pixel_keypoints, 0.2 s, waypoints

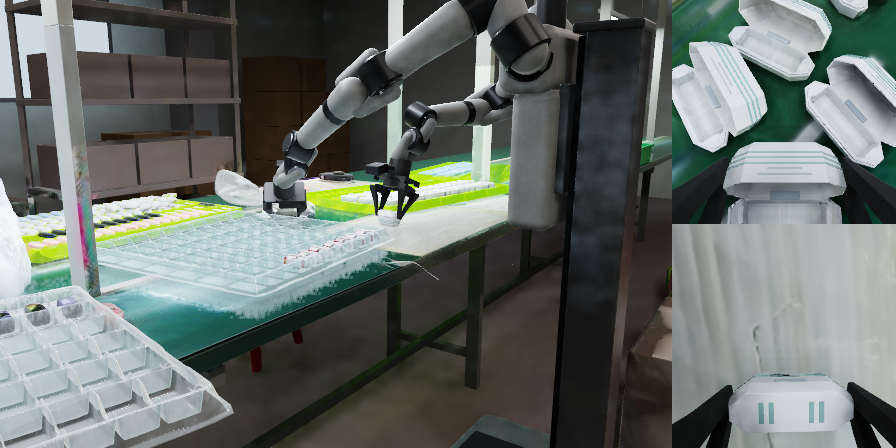R 132 -27 1475, -23 97 -6, -74 -13 66, 65. L -136 -27 1579, -5 62 79, 100 -2 9, 65. Camera 304, -1 -98 -20

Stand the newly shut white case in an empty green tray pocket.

R563409499559481509545478490 L450423497459469496443469499
